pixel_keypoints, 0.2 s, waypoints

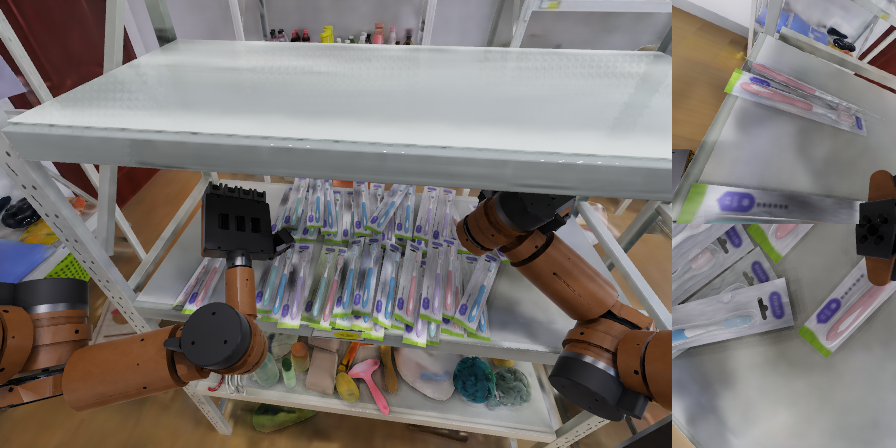R 456 15 834, -1 74 68, -100 2 -4, 47, tips -94 -75 148, -101 -121 151, -77 -139 150, -37 -90 44, -18 -109 36. L -214 18 750, -31 40 86, -66 -75 12, 51, tips -97 74 149, -105 127 149, -80 144 148, -36 90 43, -18 109 35. Base. Head -6 42. Camera 605, -1 -74 -67

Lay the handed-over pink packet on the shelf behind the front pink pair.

R691459468685511474662514478t499499499i500499500m500500500r499500499l500500499 L413477501401497500418526501i500501500m499501500r499501499l500500499 E501500
